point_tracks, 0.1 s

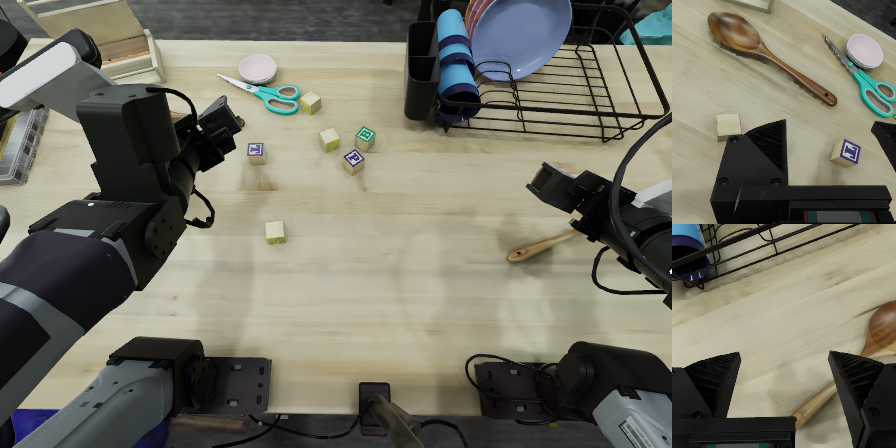R 338 -47 462, 10 -46 88, 92 38 10, 86. L -224 -141 486, -23 -57 79, 89 -46 -8, 86. Camera 526, 0 -41 -91
0: (635.7, 231.5, 0.356)
1: (543.0, 175.9, 0.457)
2: (606.8, 204.9, 0.467)
10: (172.1, 163.4, 0.392)
11: (216.0, 111.7, 0.482)
12: (155.5, 145.9, 0.490)

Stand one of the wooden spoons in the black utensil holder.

0: (652.2, 218.4, 0.351)
1: (554.4, 174.7, 0.459)
2: (608.8, 211.9, 0.469)
10: (164.9, 137.2, 0.397)
11: (202.1, 100.9, 0.498)
12: (154.2, 143.6, 0.504)
